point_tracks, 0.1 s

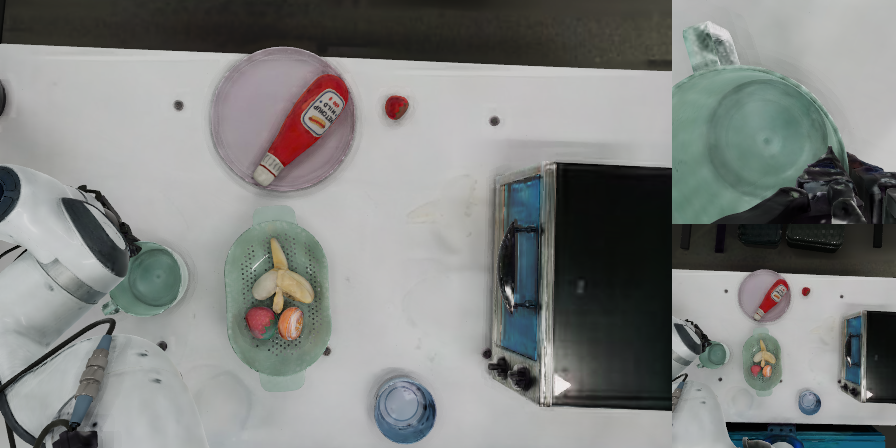R -346 38 972, 2 16 99, -36 -92 16, 5. Camera 1058, 3 -4 -100
0: (106.3, 235.8, 0.853)
1: (137.7, 252.4, 0.970)
2: (133.4, 239.2, 0.974)

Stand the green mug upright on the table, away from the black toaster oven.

0: (108.4, 234.8, 0.861)
1: (138.8, 250.1, 0.978)
2: (135.3, 239.1, 0.981)
